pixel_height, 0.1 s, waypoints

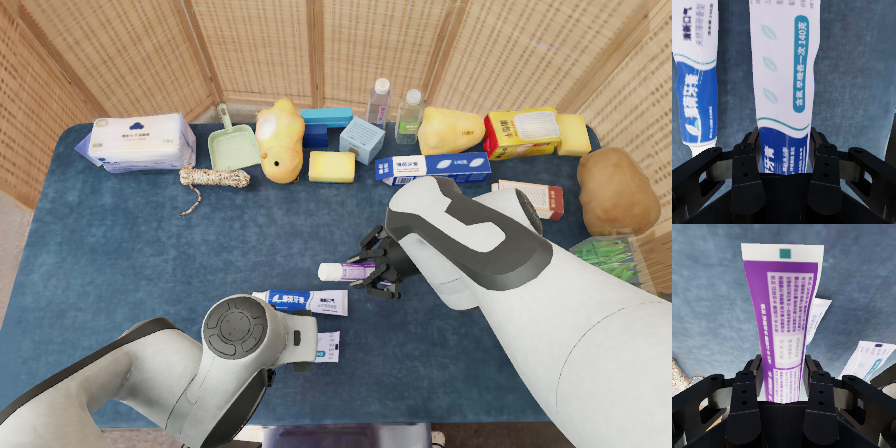R 48 711 193, -64 77 -4, 12 4 -99, 34. L -114 763 60, -3 100 1, 1 1 -100, 39. Camera 837, 1 93 38, 100 -1 0

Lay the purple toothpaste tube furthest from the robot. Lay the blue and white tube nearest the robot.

R339257131497503511466 L286350033499497498461
